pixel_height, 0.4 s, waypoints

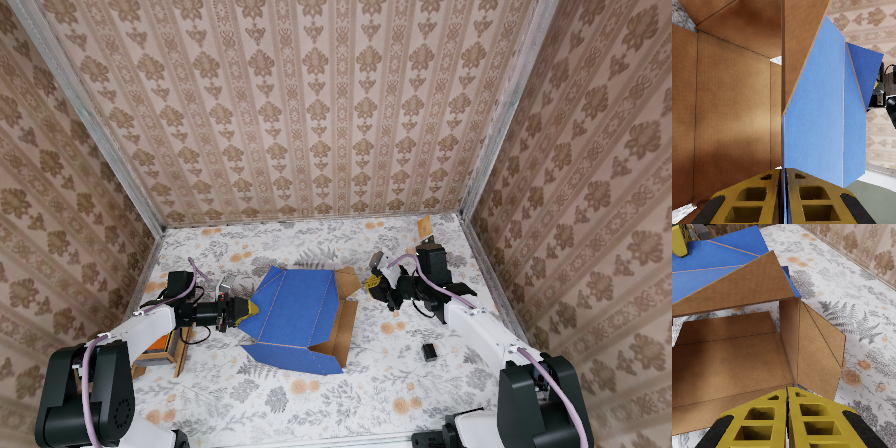R 79 703 429, -80 48 36, 41 1 91, 0. L -221 746 380, 92 32 22, 34 -94 -5, 3. Camera 896, -1 74 67, 100 1 0

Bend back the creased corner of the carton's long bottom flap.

R370285193500500500500 L253311152500500499497
